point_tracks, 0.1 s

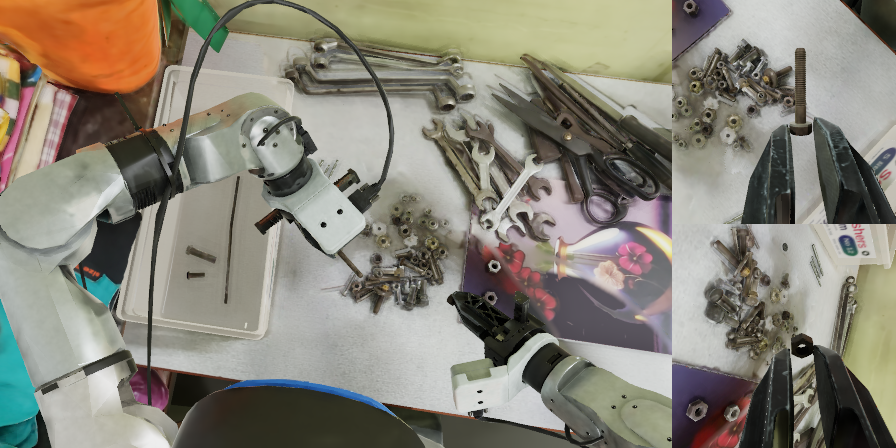R 143 90 601, -56 -44 70, -20 -75 -63, 11. L -2 24 595, 40 64 65, -77 62 -15, 10. Camera 722, 0 -27 -96
0: (549.4, 369.9, 0.516)
1: (461.6, 311.7, 0.610)
2: (460.4, 294.0, 0.591)
10: (285.6, 169.8, 0.516)
11: (324.0, 253.6, 0.592)
12: (344.6, 236.7, 0.597)

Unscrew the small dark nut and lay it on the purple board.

0: (559.9, 361.4, 0.519)
1: (476.5, 306.3, 0.618)
2: (475.7, 293.4, 0.607)
10: (275.3, 161.2, 0.507)
11: (315.3, 242.4, 0.589)
12: (329.5, 231.8, 0.591)
